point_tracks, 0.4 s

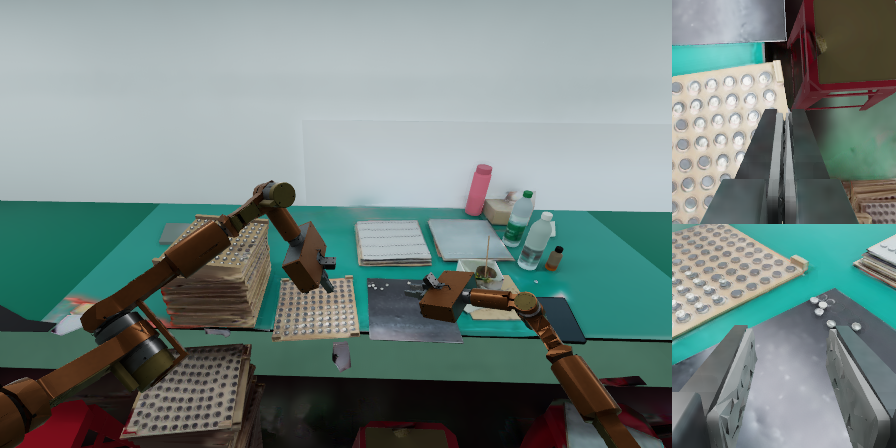R 211 184 890, -70 5 71, 63 -43 65, 23. L -18 156 789, 46 77 44, -9 53 -84, 0. Base. Camera 742, 0 -84 -54
0: (453.6, 294.8, 0.805)
1: (408.3, 294.6, 0.876)
2: (415.6, 285.8, 0.904)
10: (304.1, 251.6, 0.737)
11: (328.3, 290.2, 0.781)
12: (329.1, 284.6, 0.798)
base: (0.000, 0.000, 0.000)

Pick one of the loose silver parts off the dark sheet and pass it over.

0: (453.6, 294.8, 0.805)
1: (408.4, 294.4, 0.877)
2: (415.5, 286.0, 0.904)
10: (304.2, 251.6, 0.737)
11: (328.3, 290.2, 0.781)
12: (329.2, 284.6, 0.798)
base: (0.020, -0.003, 0.000)
